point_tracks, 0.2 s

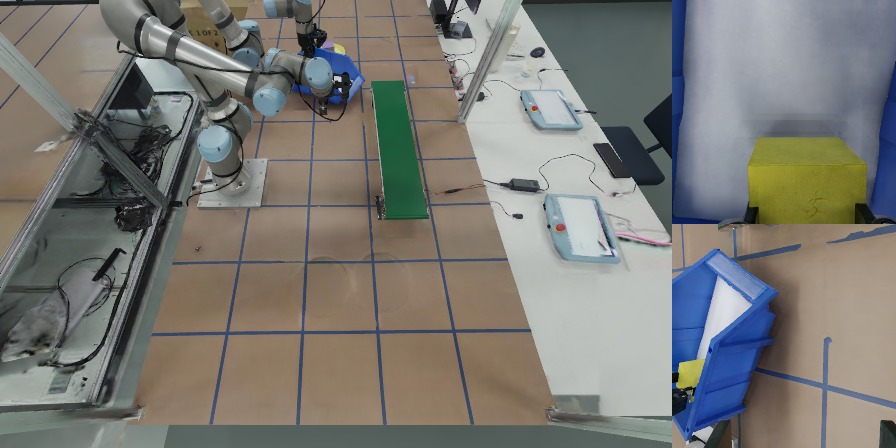R -45 -488 1116, 1 -21 98, 1 98 21, 87. L -134 -770 1434, 1 49 87, -36 82 -45, 52. Camera 967, -2 -50 -87
0: (322.4, 88.7, 0.999)
1: (324.0, 81.3, 1.105)
2: (324.4, 111.2, 1.127)
10: (306.3, 42.1, 1.329)
11: (305.8, 71.6, 1.417)
12: (311.7, 63.2, 1.450)

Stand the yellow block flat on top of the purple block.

0: (322.4, 88.7, 0.999)
1: (324.0, 81.2, 1.105)
2: (324.4, 111.3, 1.127)
10: (306.1, 40.5, 1.324)
11: (307.2, 67.9, 1.421)
12: (309.8, 64.2, 1.435)
